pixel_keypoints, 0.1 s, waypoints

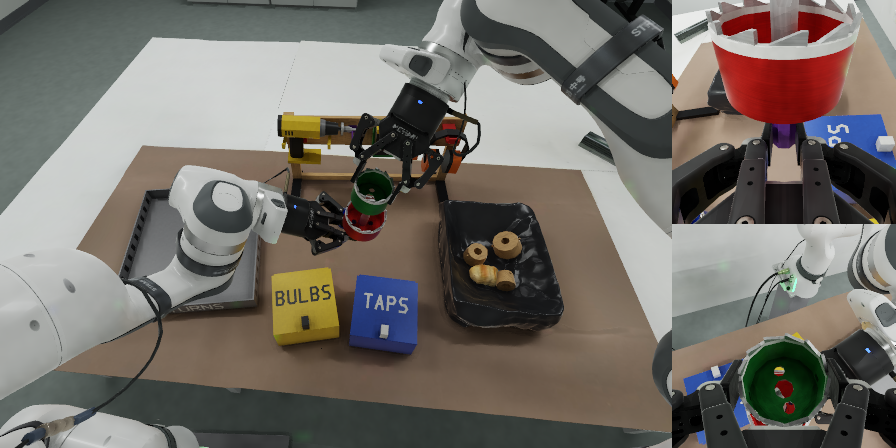R 60 -56 554, -46 82 33, -84 -53 14, 66. L 36 16 714, 88 24 40, -5 90 -43, 22. Camera 866, -1 -58 -81

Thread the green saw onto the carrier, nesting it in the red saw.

R576357515549467523525445512 L464490500517519507518505494
